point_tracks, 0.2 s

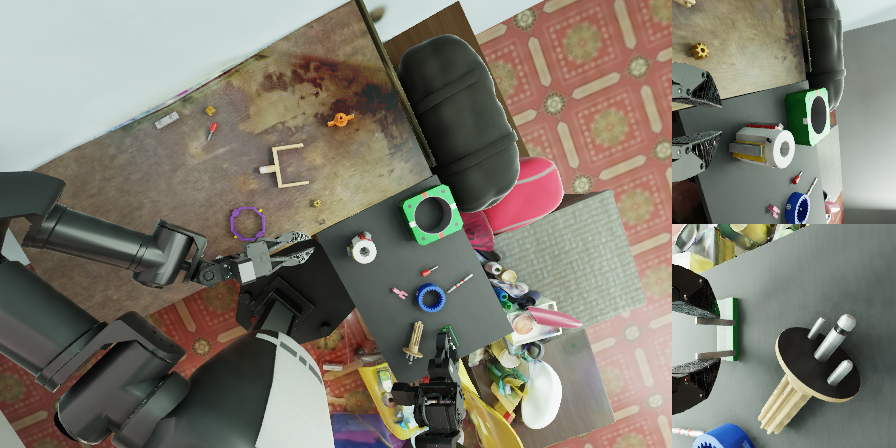R 338 347 830, 44 -31 85, -43 -89 -10, 39. L -71 52 731, 86 -21 46, 19 98 10, 23. Camera 819, 0 11 -99
0: (445.4, 370.8, 0.729)
1: (453.5, 348.8, 0.833)
2: (445.7, 331.9, 0.827)
10: (264.3, 256.0, 0.675)
11: (310.7, 251.8, 0.733)
12: (307.4, 235.7, 0.729)

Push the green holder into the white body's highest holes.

0: (445.6, 370.9, 0.728)
1: (451.0, 343.3, 0.831)
2: (448.4, 337.6, 0.829)
10: (264.3, 255.9, 0.675)
11: (310.7, 251.7, 0.733)
12: (307.5, 235.9, 0.729)
